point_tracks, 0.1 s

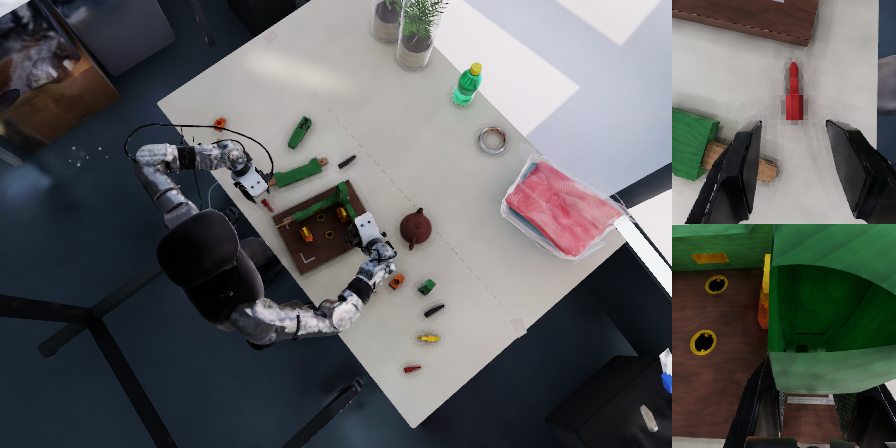R 60 4 1269, -36 -52 77, 89 -44 12, 26. L -213 -78 1289, 34 59 73, -76 63 -16, 43. Camera 1257, -1 -26 -97
0: (376.1, 249.9, 1.176)
1: (350.2, 228.9, 1.266)
2: (364.9, 221.7, 1.272)
10: (239.2, 167.2, 1.202)
11: (251.6, 203.3, 1.284)
12: (269.1, 189.4, 1.294)

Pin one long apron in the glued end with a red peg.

0: (376.1, 249.9, 1.176)
1: (354.4, 226.9, 1.268)
2: (360.8, 223.8, 1.270)
10: (240.9, 170.3, 1.210)
11: (253.0, 206.1, 1.292)
12: (270.3, 192.3, 1.302)
